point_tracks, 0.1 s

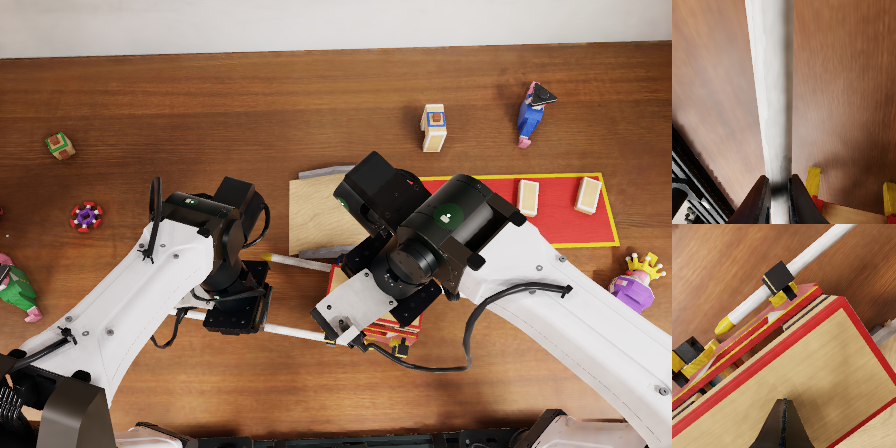R 44 91 608, -24 40 88, -66 -74 16, 0. L -113 144 695, 21 60 77, 17 -80 58, 10. Camera 793, 0 -36 -93
0: (404.8, 265.1, 0.502)
1: (375.7, 301.7, 0.606)
2: (365.2, 289.7, 0.610)
10: (226.5, 280.6, 0.603)
11: (261.1, 313.3, 0.704)
12: (255.5, 332.2, 0.686)

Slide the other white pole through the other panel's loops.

0: (400.1, 269.7, 0.511)
1: (375.0, 308.3, 0.614)
2: (364.4, 296.8, 0.618)
10: (231.3, 281.9, 0.603)
11: (264.4, 318.0, 0.701)
12: (260.8, 330.5, 0.689)
